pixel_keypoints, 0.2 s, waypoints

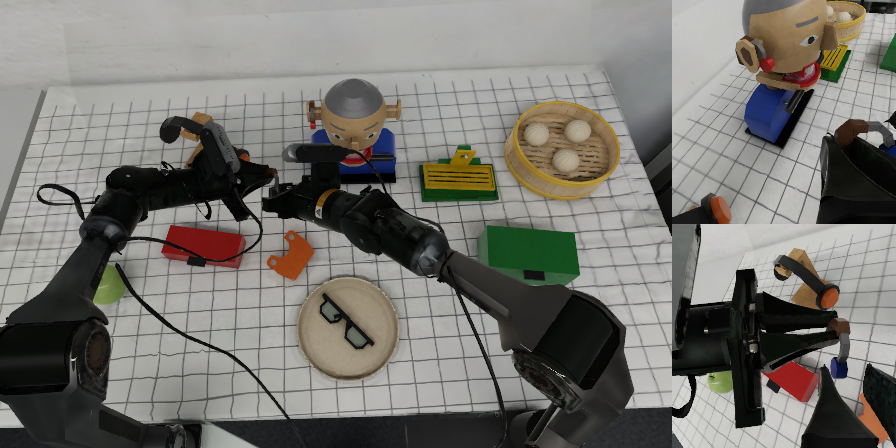R -88 -51 738, -60 -20 77, 80 -11 60, 28. L -124 -85 765, 76 -20 62, 45 85 -28, 12. Camera 857, -3 -44 -90

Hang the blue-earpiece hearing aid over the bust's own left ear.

R484471506431456506457454509 L362442500431436501425417499
